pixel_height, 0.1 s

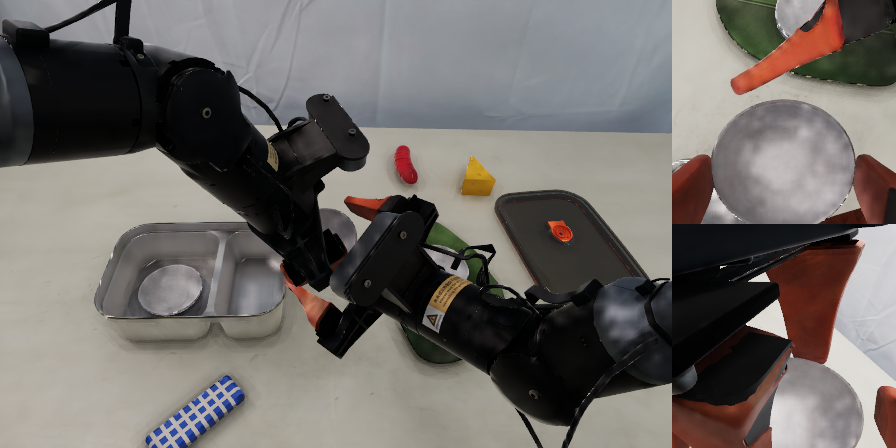R -1 339 309, -70 21 68, 57 -40 71, 96. L -14 332 314, 37 88 32, 45 13 -88, 78. Camera 485, 1 70 71, 100 -2 0

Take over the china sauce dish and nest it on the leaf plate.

R327248145 L316238154500500500488
